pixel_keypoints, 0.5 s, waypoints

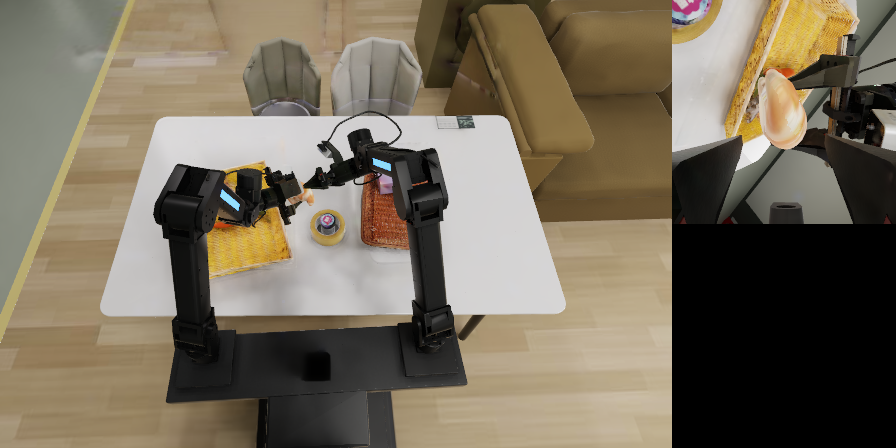R -66 -113 1021, -85 26 45, -42 18 -89, 69. L -118 -98 1055, 63 -26 73, -35 -94 -3, 63. Camera 1052, 0 -47 -88

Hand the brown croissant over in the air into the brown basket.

R501428519472446514459450522 L430464500458442501464461499
